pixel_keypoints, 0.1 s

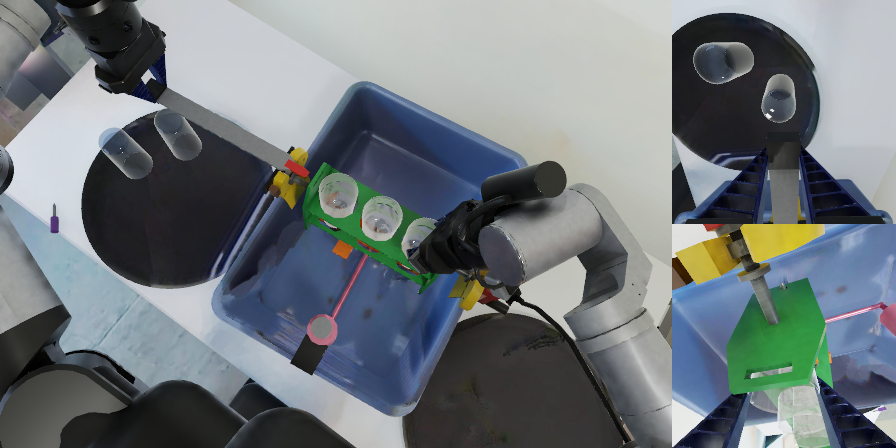R 140 23 754, -20 10 97, -71 67 -21, 62. L -303 -223 809, -1 28 96, 51 -83 24, 30. Camera 935, 0 -27 -96

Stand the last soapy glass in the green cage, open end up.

R622514503597510497580537508 L292235500325296496318309505
